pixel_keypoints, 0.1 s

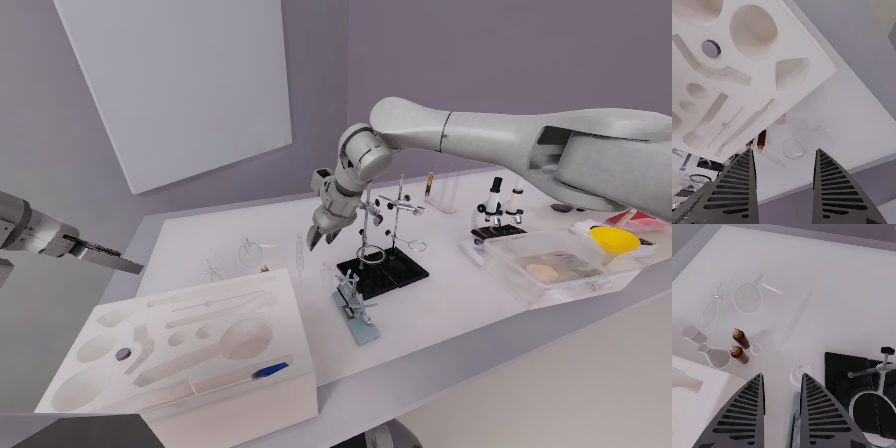R -45 52 748, -28 54 79, 82 -29 49, 50. L -451 79 575, 31 42 86, -87 -25 43, 80. Base. Camera 636, 0 -87 -50

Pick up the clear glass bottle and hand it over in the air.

R502496536478536534501524533 L222525500278546498301566502 B500500500
